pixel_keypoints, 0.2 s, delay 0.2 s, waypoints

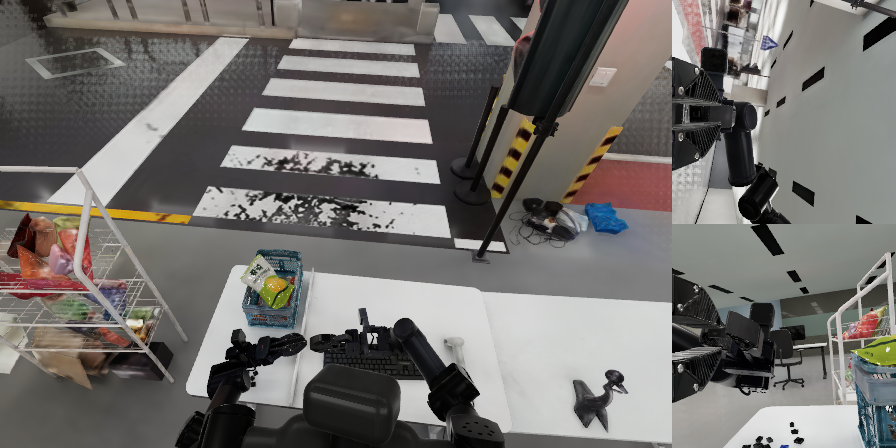R -76 412 1135, -100 3 -4, 0 76 65, 17. L -121 402 1127, 94 -29 -17, 4 60 -80, 15. Camera 1332, 2 -69 -72

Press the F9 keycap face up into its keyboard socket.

R510676500475671497475682502 L434687502466679507466672496
